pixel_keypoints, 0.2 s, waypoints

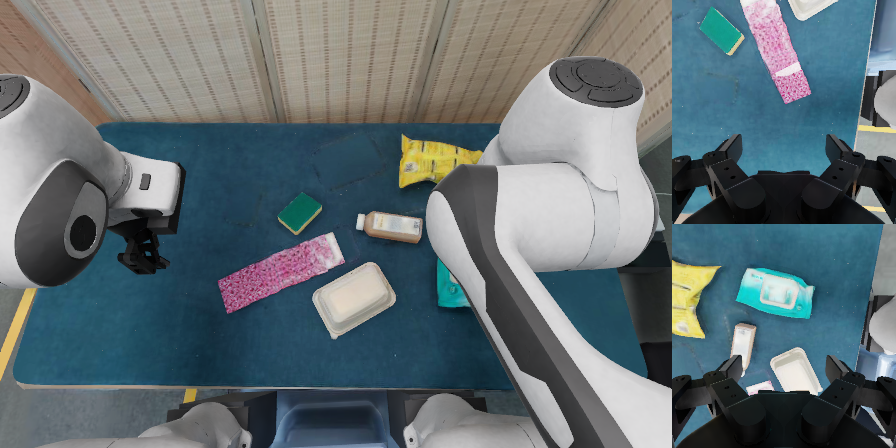R 217 10 591, 3 38 92, 5 92 -39, 85. L -277 21 591, 1 37 93, 1 93 -37, 85. Camera 867, -1 -38 -93

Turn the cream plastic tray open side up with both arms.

R655464537618476526631555532 L313488529348570528353490520
